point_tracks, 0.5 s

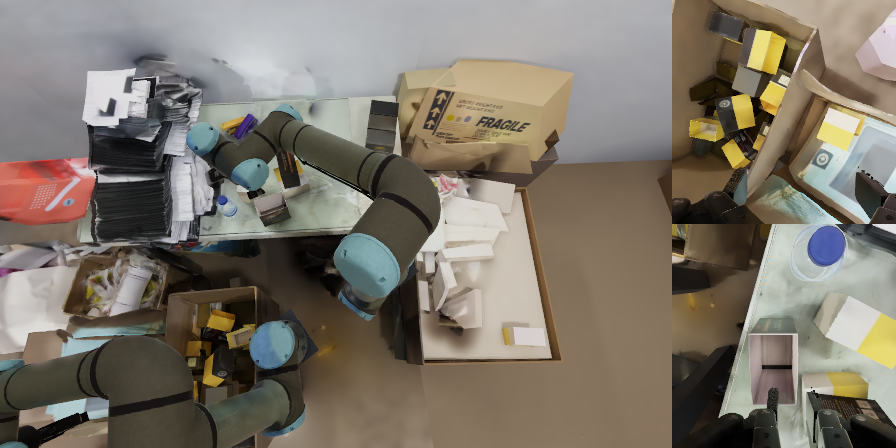R -239 -112 1081, 20 26 94, -35 -88 32, 25. L -681 517 898, 16 20 97, -88 48 5, 87. Camera 1186, 0 -34 -94
0: (241.4, 172.5, 0.968)
1: (261.1, 194.3, 1.074)
2: (256.9, 182.0, 1.088)
10: (24.2, 443.3, 0.782)
11: (54.8, 433.5, 0.900)
12: (89.5, 415.0, 0.895)

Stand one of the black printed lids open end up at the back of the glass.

0: (251.6, 182.8, 1.066)
1: (269.0, 202.8, 1.170)
2: (265.2, 191.8, 1.186)
10: (24.3, 443.3, 0.782)
11: (54.7, 433.6, 0.901)
12: (89.7, 414.9, 0.895)
